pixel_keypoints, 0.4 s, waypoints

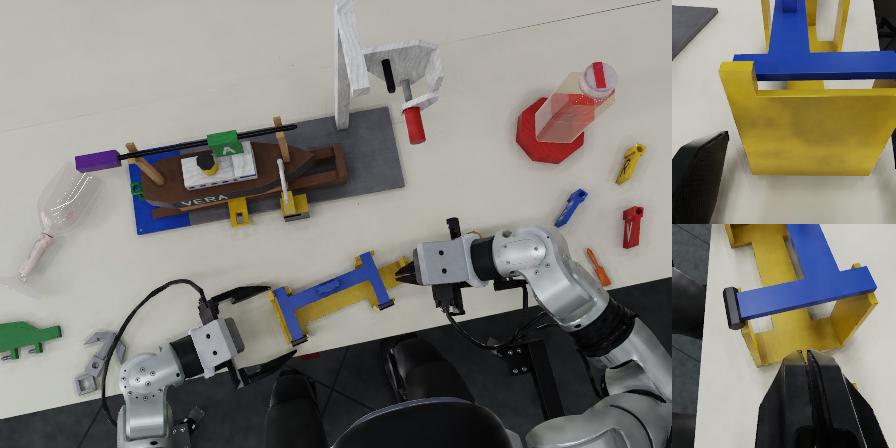R 86 65 781, -78 22 58, -13 -97 18, 0. L -79 127 794, 87 -29 39, 38 91 -18, 82. Camera 844, 0 -19 -98

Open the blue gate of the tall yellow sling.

R636556521552593520550570519 L370687515472692515443583516
